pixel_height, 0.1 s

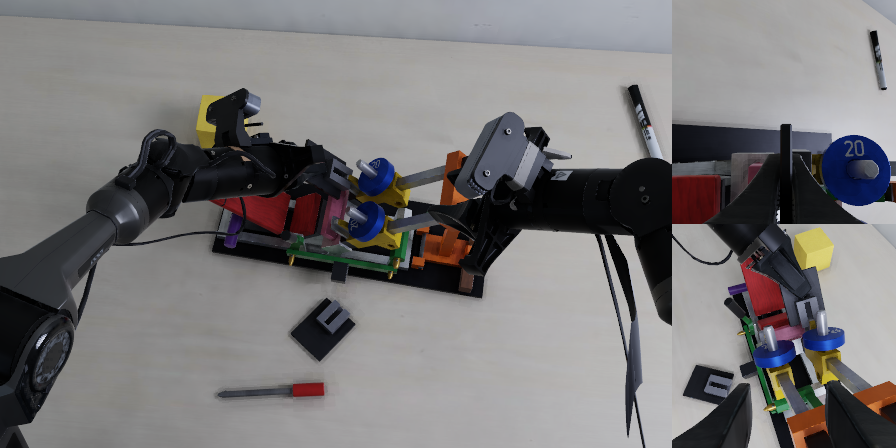R 120 686 335, -64 68 36, 48 -1 88, 39. L -30 811 441, 70 60 39, 69 -71 -13, 5. Camera 951, 0 91 41, 100 0 0

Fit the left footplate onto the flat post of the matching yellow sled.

R451197265500500500501 L311169136497501500495
